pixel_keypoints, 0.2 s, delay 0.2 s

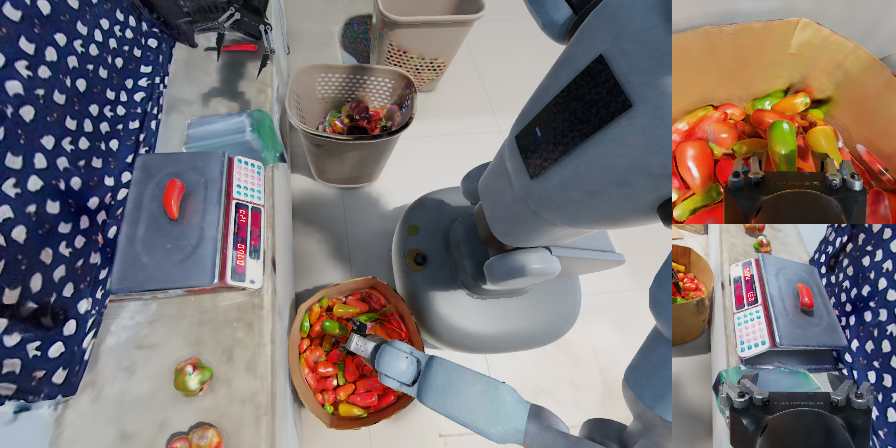R -224 -354 711, -40 81 42, -90 -29 -32, 87. L 13 321 950, -41 4 91, 43 -87 24, 58. Camera 750, 0 -39 -92

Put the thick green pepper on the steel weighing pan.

R418183500427285501377252498 L516671543504639537494669539
